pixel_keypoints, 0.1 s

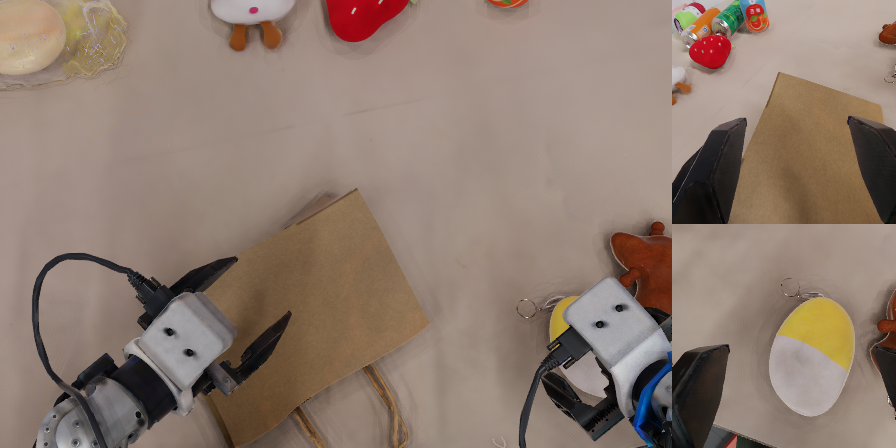R 216 103 738, -22 -19 96, 79 -61 5, 82. L -66 56 682, 63 -55 54, 70 71 -10, 56. Camera 817, 0 -35 -94

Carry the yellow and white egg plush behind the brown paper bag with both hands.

R831758501709735505803630502 L317739499462646502401548502
